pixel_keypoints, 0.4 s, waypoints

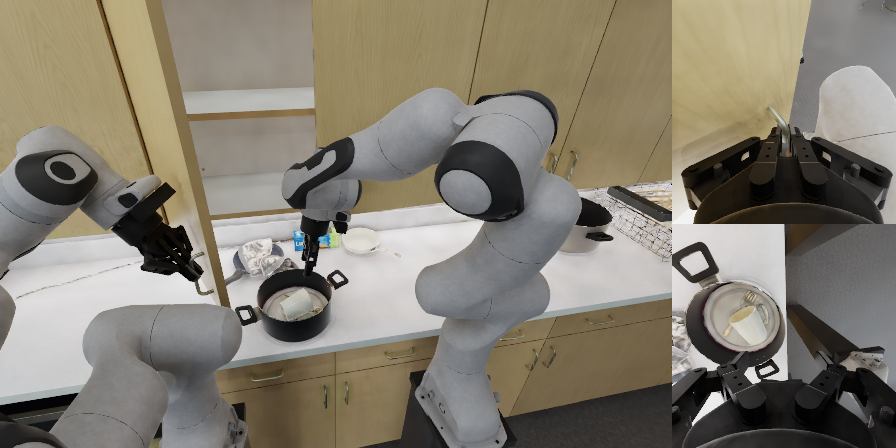R -83 118 963, -21 92 34, 15 38 -91, 85. L -286 93 684, 60 71 37, -9 52 -85, 8. Camera 889, 0 -85 -53

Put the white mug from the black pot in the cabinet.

R466525542456568536466596538 L307504500355572507359562497
